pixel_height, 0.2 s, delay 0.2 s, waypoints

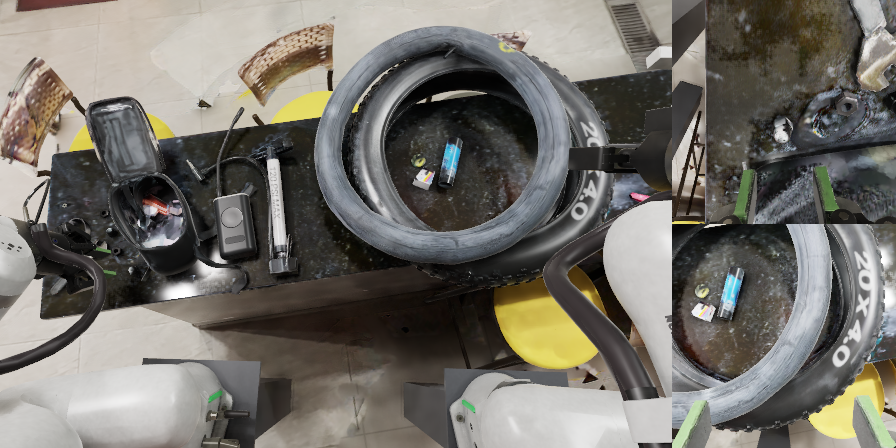R 358 527 272, 2 89 46, 100 -2 -1, 91. L -477 831 203, 25 96 8, -38 2 93, 42. Camera 923, -2 95 32, 100 2 0

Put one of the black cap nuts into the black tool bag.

L108266086502500502500
